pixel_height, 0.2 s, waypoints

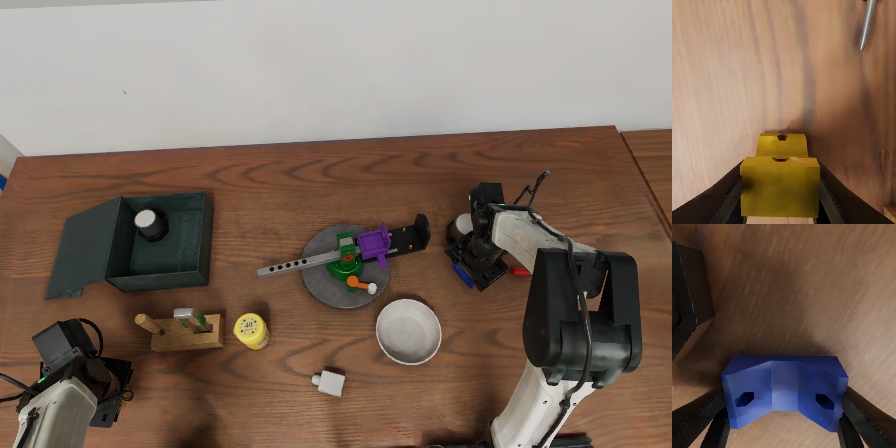R 283 802 323, 7 100 4, 55 0 -83, 60. L -415 772 74, -33 94 2, 10 1 100, 36. Camera 819, -1 88 48, 100 1 0

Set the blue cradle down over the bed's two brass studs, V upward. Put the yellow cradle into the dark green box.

R471267050499501500488 L102389078500504499488
